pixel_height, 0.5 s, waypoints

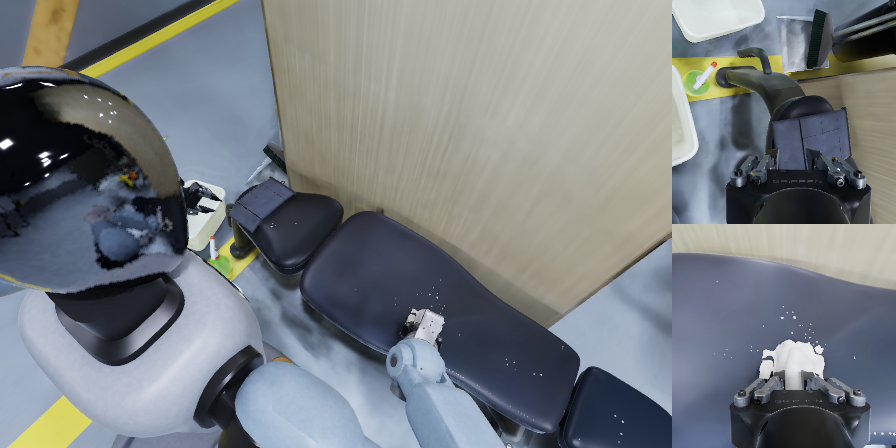R 226 947 336, 27 81 53, 89 0 -45, 20. L -348 875 674, 39 82 42, 60 -57 56, 35. Camera 964, 0 82 57, 100 0 0

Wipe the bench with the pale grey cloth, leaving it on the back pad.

R456341031497505502480 L216205090500500500499
